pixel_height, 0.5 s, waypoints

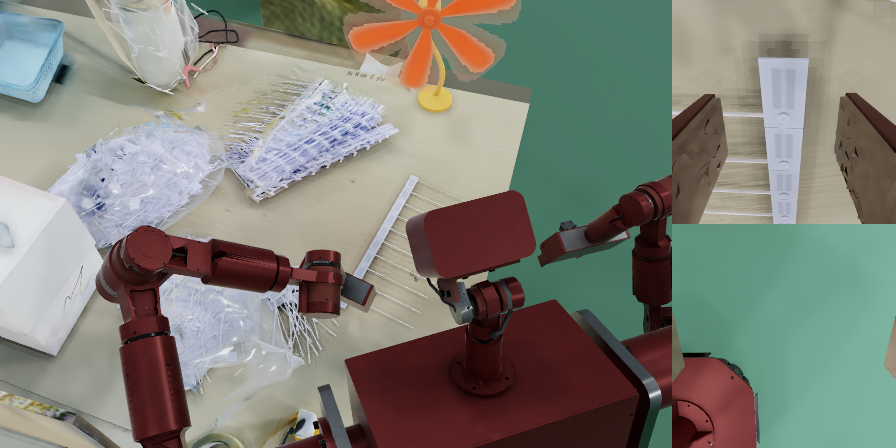R 473 1101 640, -10 97 24, 96 3 27, 74. L 14 1113 553, 13 96 25, -89 0 46, 37. Camera 1161, 0 84 55, 100 0 0

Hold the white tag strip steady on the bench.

R560256060500500500500 L342303018500499500499
